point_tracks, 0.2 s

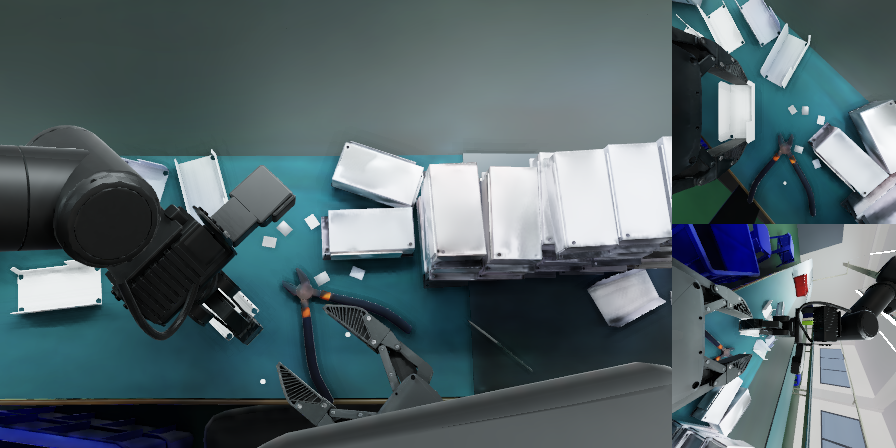R -27 113 713, -76 -53 38, 63 -76 18, 69. L -140 84 820, 0 22 98, 72 68 -16, 98. Camera 836, 0 -22 -97
0: (402.5, 409.0, 0.667)
1: (281.4, 369.5, 0.705)
2: (336.7, 300.5, 0.721)
10: (196.4, 281.4, 0.703)
11: (251.9, 330.8, 0.811)
12: (182.2, 261.5, 0.829)

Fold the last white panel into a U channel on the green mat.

0: (424.2, 422.3, 0.665)
1: (301.7, 382.1, 0.704)
2: (357.1, 312.4, 0.720)
10: (198.8, 286.6, 0.725)
11: (249.5, 331.8, 0.834)
12: (186.5, 269.4, 0.850)
